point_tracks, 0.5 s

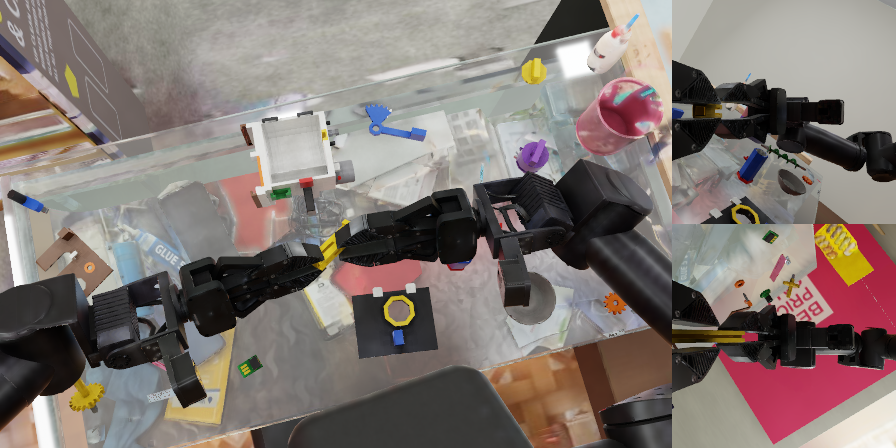R 14 26 843, -99 16 3, -14 -70 -70, 19. L -30 45 833, 93 -33 15, 13 70 70, 12. Camera 961, 0 -20 -98
0: (441.2, 229.3, 0.840)
1: (349.1, 255.1, 0.857)
2: (345.3, 234.2, 0.830)
10: (220.2, 293.2, 0.815)
11: (314.3, 268.6, 0.844)
12: (310.3, 251.6, 0.822)

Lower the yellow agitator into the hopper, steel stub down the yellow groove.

0: (466.6, 224.5, 0.841)
1: (374.1, 250.1, 0.858)
2: (371.1, 229.2, 0.831)
10: (220.2, 293.0, 0.815)
11: (313.6, 265.4, 0.840)
12: (311.0, 254.8, 0.826)
